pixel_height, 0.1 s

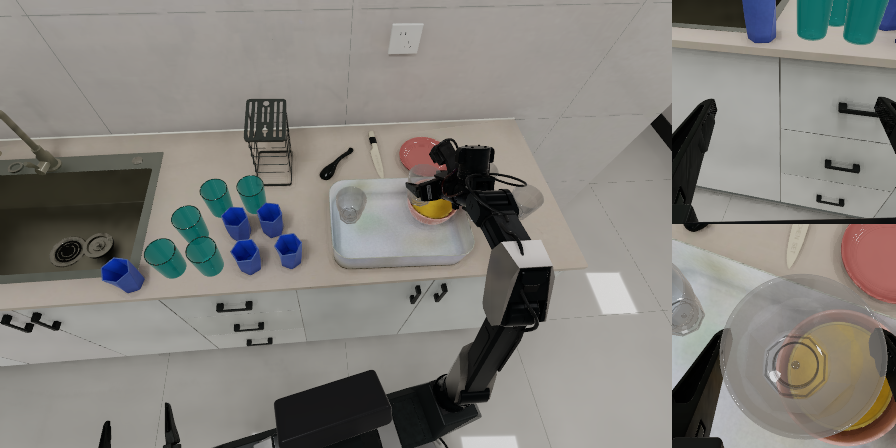R 240 690 556, -34 60 72, 90 0 43, 85. L -367 782 28, -29 2 96, 96 -1 29, 106. Camera 869, 2 85 52, 100 -2 0

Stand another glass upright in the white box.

R416176183502493501459
